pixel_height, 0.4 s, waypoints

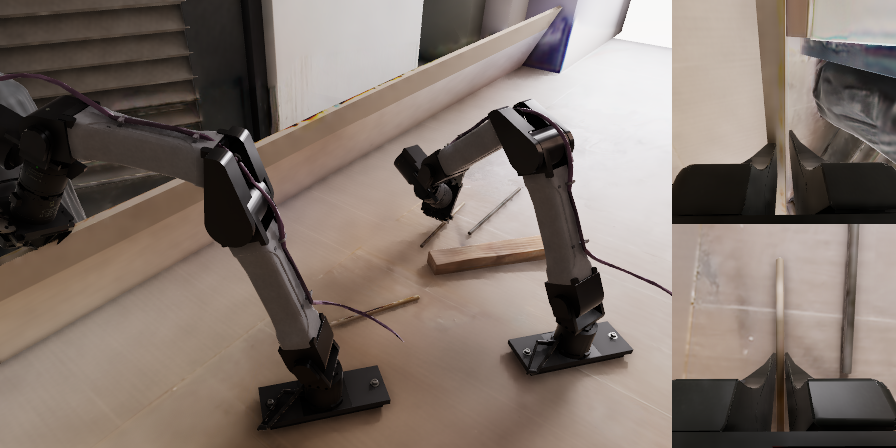R 275 727 1081, 47 62 62, 81 -3 -58, 9. L -458 498 652, -51 86 -1, -69 -41 59, 10. Camera 746, 0 57 82, 100 0 0

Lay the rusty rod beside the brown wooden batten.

R449216021505502498491 L043254238499498498490
